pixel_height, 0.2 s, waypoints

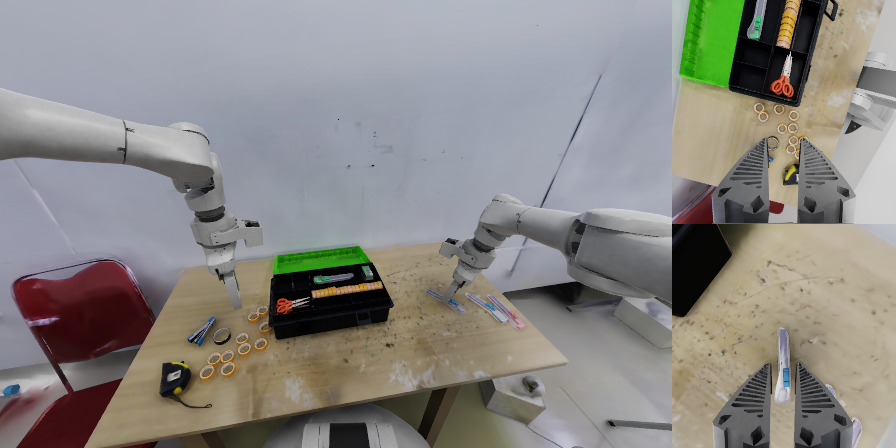R 382 643 608, -13 98 13, 72 0 70, 42. L -266 485 465, 0 100 0, 42 0 -91, 57. Base. Camera 672, 0 50 87, 100 1 0

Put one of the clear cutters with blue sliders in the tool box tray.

R448298022499499500496 L236296187500500500501 B500500500
